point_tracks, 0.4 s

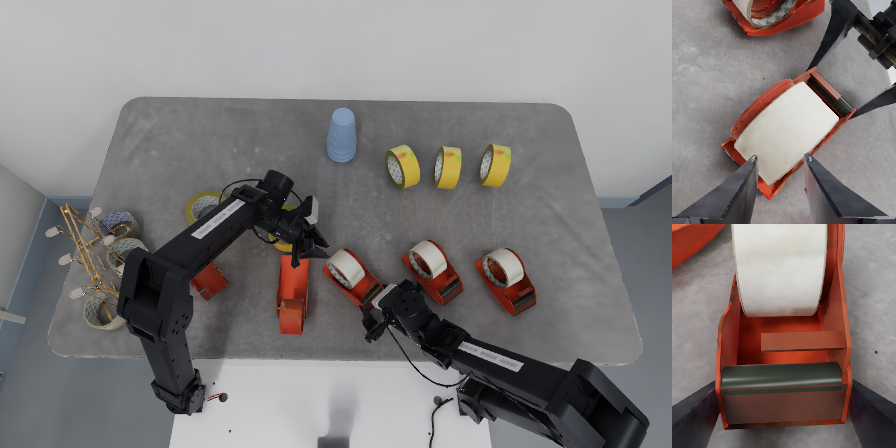R 89 176 886, -51 -23 83, 74 -61 29, 69. L -27 60 854, 73 47 50, -1 74 -68, 26. Camera 907, 1 -42 -91
0: (407.7, 320.8, 0.786)
1: (360.1, 311.3, 0.873)
2: (386.9, 286.0, 0.899)
10: (281.9, 225.7, 0.793)
11: (323.9, 258.4, 0.838)
12: (324.5, 242.5, 0.869)

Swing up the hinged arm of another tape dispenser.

0: (392.0, 324.1, 0.780)
1: (353.6, 303.2, 0.878)
2: (380.9, 288.6, 0.893)
10: (281.9, 225.6, 0.793)
11: (323.8, 258.5, 0.838)
12: (324.5, 242.4, 0.869)
